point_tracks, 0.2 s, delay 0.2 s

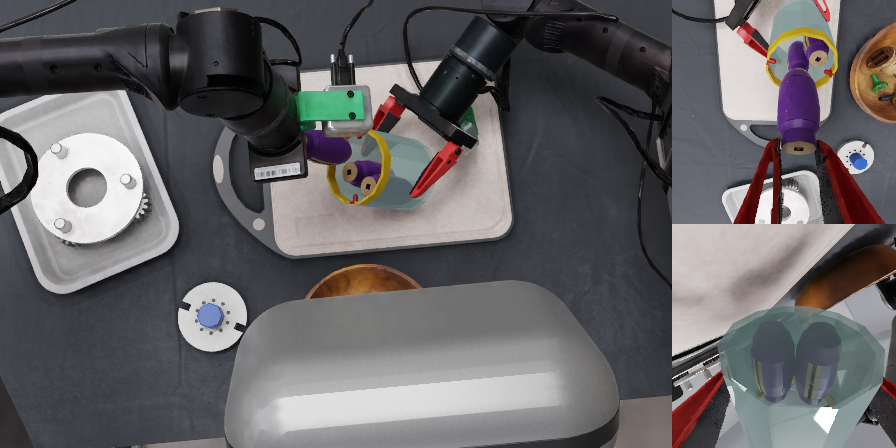R 65 -69 975, -57 80 22, 58 57 -58, 86. L -43 -83 838, 20 15 97, 9 98 -17, 23. Camera 1038, 0 -17 -99
0: (453.3, 79.4, 0.949)
1: (364.7, 141.7, 1.005)
2: (421.0, 190.0, 0.944)
10: (259.1, 107.1, 0.721)
11: (295.0, 161.8, 0.834)
12: (291.6, 120.4, 0.841)

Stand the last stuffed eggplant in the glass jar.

0: (453.4, 79.4, 0.949)
1: (371.3, 147.4, 0.998)
2: (413.9, 183.8, 0.952)
10: (266.0, 109.7, 0.730)
11: (299.3, 152.5, 0.845)
12: (297.7, 133.5, 0.849)
